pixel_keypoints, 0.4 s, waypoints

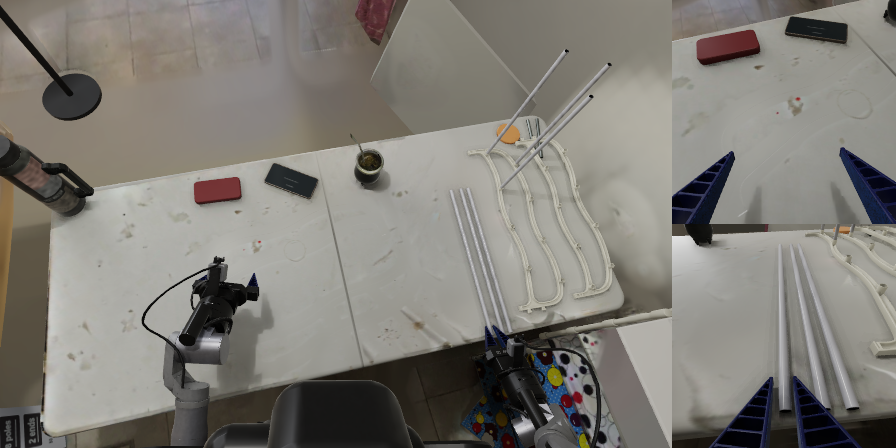R 458 309 1196, -16 -68 72, 99 -12 11, 22. L -279 136 1114, 8 -50 86, 99 11 -2, 103. Camera 1216, 5 -36 -93

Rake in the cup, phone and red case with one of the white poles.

R670711511647657510657654510
